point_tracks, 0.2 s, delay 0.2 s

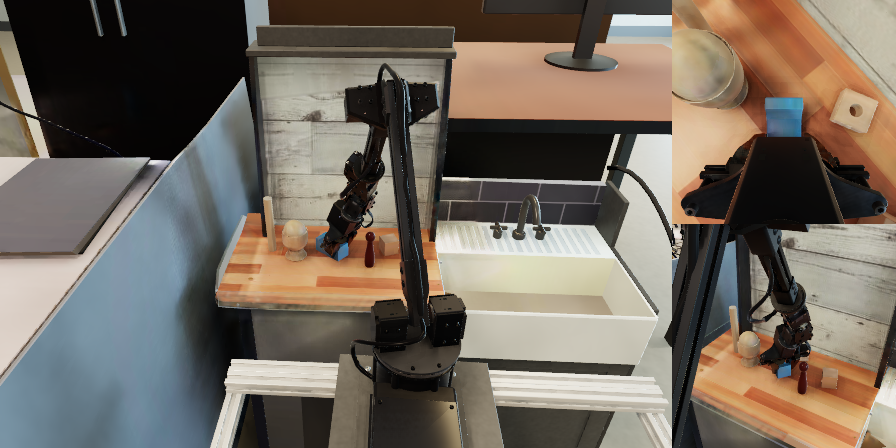R 0 42 965, -29 62 73, 69 -39 61, 29. Camera 569, 0 -85 -53
0: (356.5, 204.9, 0.878)
1: (327.2, 251.5, 0.950)
2: (345.0, 240.6, 0.980)

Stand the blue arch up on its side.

0: (348.9, 189.4, 0.840)
1: (337.0, 243.2, 0.916)
2: (343.6, 237.5, 0.928)
